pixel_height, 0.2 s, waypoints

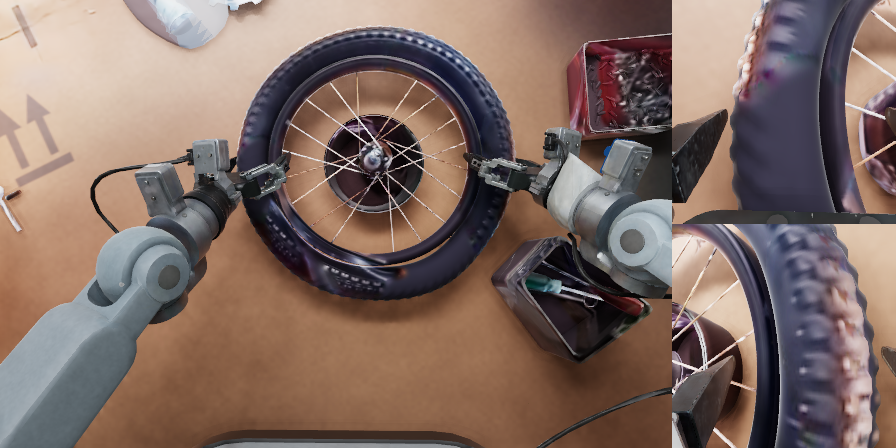R 243 773 177, -39 77 50, 90 44 2, 95. L -115 764 177, 33 73 60, 91 -40 -2, 96. Camera 847, 0 100 9, 100 0 0

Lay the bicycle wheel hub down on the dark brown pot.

R496159092500500500501 L258161099500500500499
